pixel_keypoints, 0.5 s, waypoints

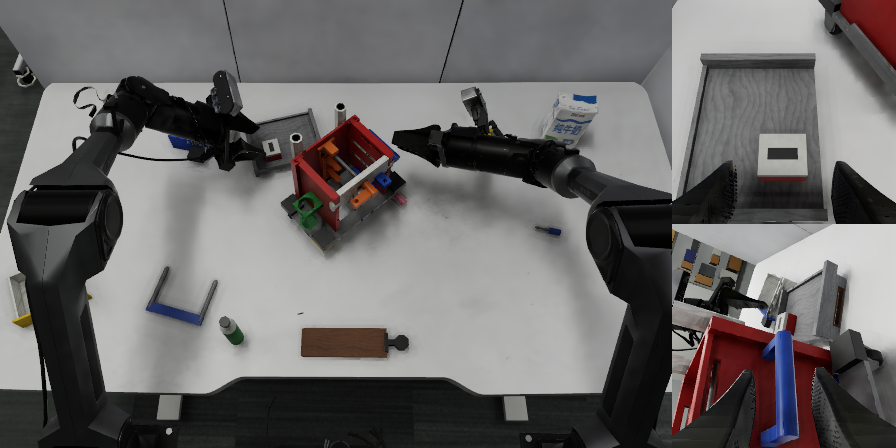R 111 -136 857, -89 -21 40, 39 8 92, 30. L -142 -144 917, 69 14 71, 25 87 -42, 50. Camera 840, 0 -43 -90

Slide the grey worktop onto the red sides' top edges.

R614389521540366521548375515 L379358534440411531432360532
